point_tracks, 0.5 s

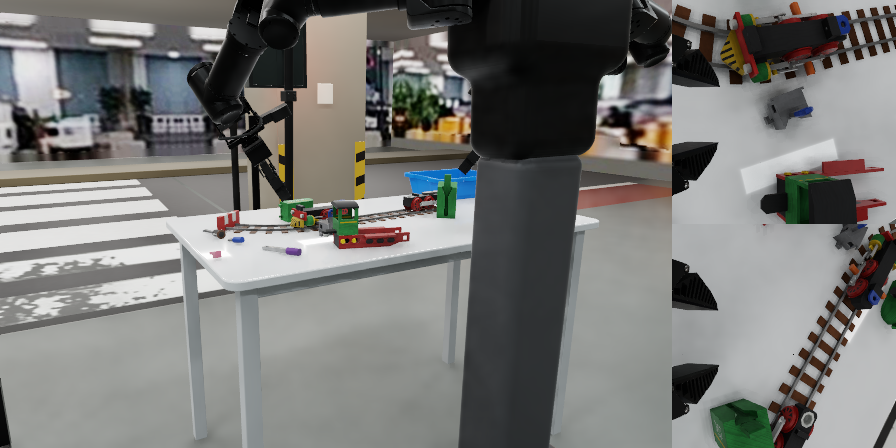R 358 -158 1388, -54 71 45, 41 -25 88, 46. L -133 -82 1291, 49 77 41, 26 33 -91, 45. Camera 344, 0 -97 -23
0: (493.1, 133.4, 1.334)
1: (461.7, 169.3, 1.359)
2: (465.9, 165.7, 1.417)
10: (259.3, 154.2, 1.241)
11: (287.0, 195.8, 1.261)
12: (282.9, 189.0, 1.320)

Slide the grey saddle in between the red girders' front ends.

0: (493.1, 133.5, 1.334)
1: (461.7, 169.3, 1.359)
2: (466.0, 165.7, 1.417)
10: (279.8, 165.4, 1.244)
11: (313.2, 200.6, 1.279)
12: (302.1, 195.4, 1.333)
